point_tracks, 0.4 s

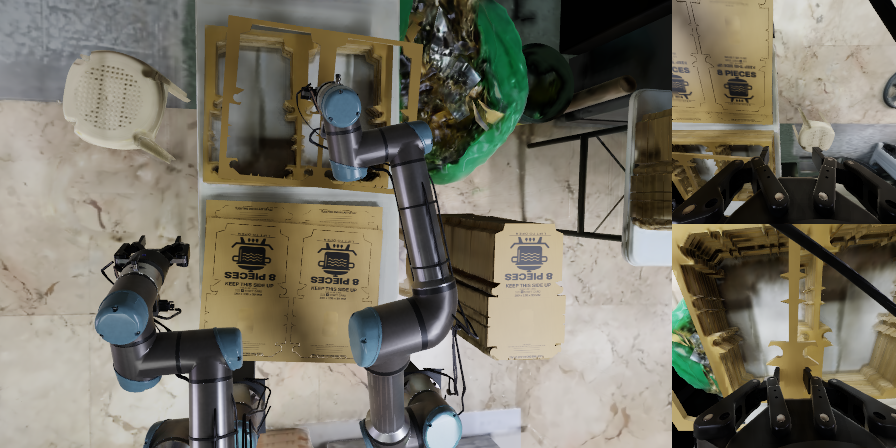R -26 -336 1179, -13 -36 93, -98 -8 -16, 40. L -385 37 1013, -14 -38 91, -99 -2 -16, 70. Camera 2089, 16 5 -99
0: (331.3, 97.7, 1.068)
1: (337.3, 94.3, 1.184)
2: (314.2, 91.4, 1.174)
10: (148.6, 266.3, 0.904)
11: (139.7, 240.6, 1.006)
12: (182.6, 241.0, 1.021)

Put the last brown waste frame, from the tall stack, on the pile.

0: (308.6, 96.5, 1.087)
1: (308.5, 92.1, 1.199)
2: (300.7, 91.6, 1.196)
10: (148.5, 266.3, 0.904)
11: (139.7, 240.6, 1.006)
12: (182.6, 241.0, 1.020)
